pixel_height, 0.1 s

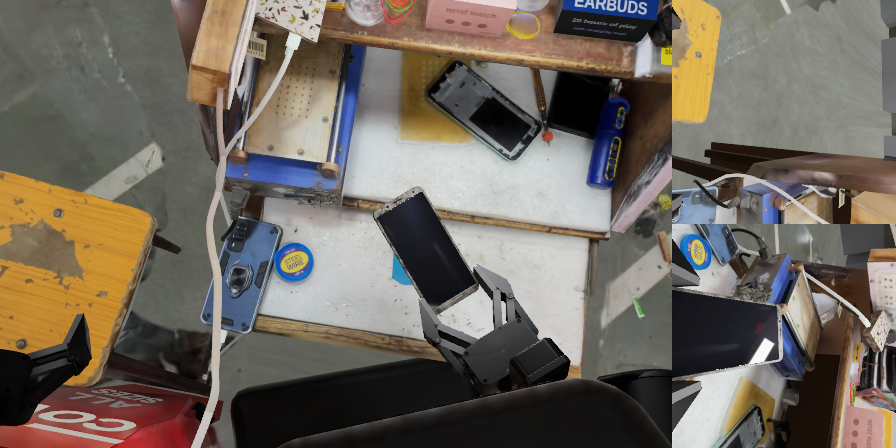R 137 695 83, -47 34 81, 86 -2 51, 70. L -318 619 57, 6 57 82, 99 3 -10, 107. Camera 864, 0 97 23, 100 0 0

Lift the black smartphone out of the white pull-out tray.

R459290176499506500480
